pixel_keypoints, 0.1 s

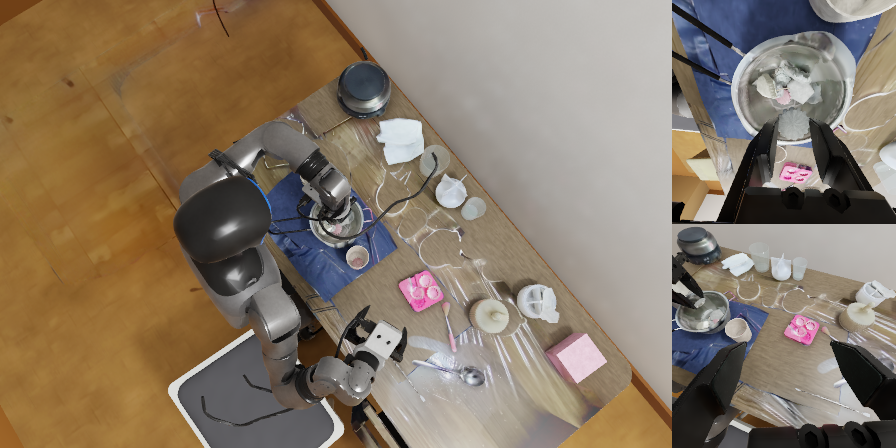R 102 200 956, 41 -57 71, 85 52 -8, 82. L 5 -19 1113, 5 24 97, 70 -70 14, 30. Camera 1182, 0 -21 -98

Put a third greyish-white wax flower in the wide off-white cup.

R528712500528624500570663500 L501460488505472490494488491
